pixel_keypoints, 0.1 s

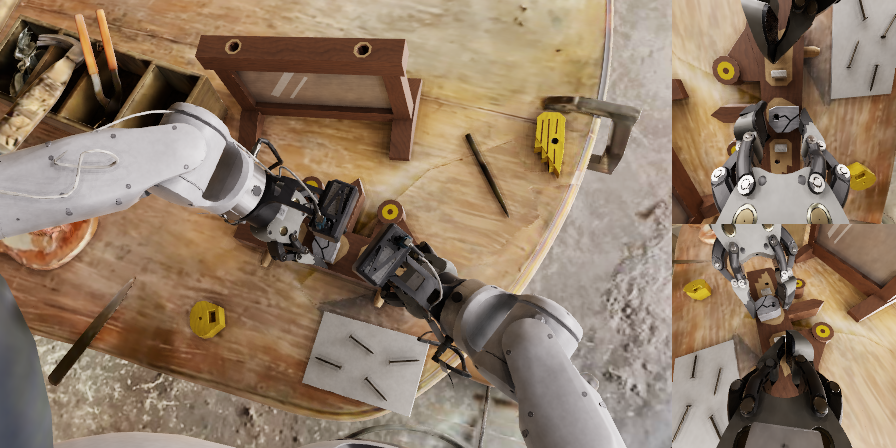R 54 40 846, -62 -38 69, 61 -78 12, 0. L -14 29 874, 65 43 63, -37 90 -23, 42. Camera 851, -23 -33 -92

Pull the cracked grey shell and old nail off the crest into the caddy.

R607608502537556503546538503 L427473500487541506492521494
